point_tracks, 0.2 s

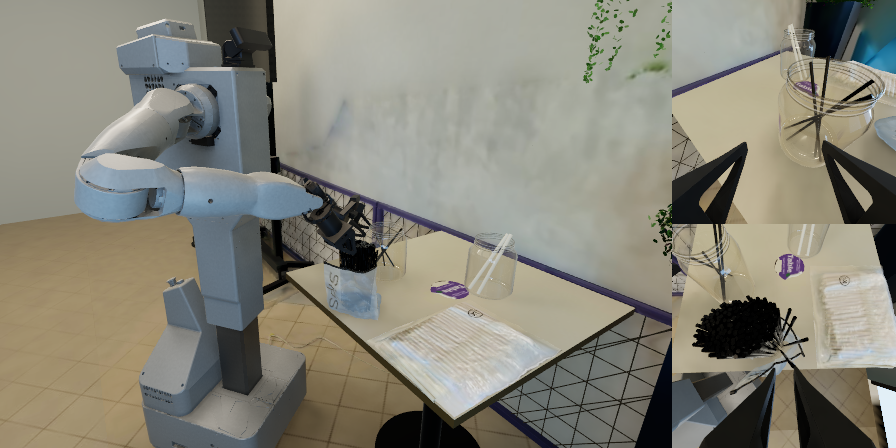R 39 72 1121, 52 66 54, 50 28 -82, 21. L 113 24 1513, 86 48 -17, -35 32 -88, 89. Camera 675, 0 -94 -34
0: (327.1, 221.1, 1.056)
1: (346.2, 247.5, 1.138)
2: (354.0, 252.5, 1.104)
10: (338.5, 215.1, 1.533)
11: (362.0, 235.4, 1.465)
12: (370.3, 225.6, 1.561)

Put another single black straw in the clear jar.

0: (326.1, 222.6, 1.051)
1: (345.2, 248.9, 1.133)
2: (352.9, 254.4, 1.099)
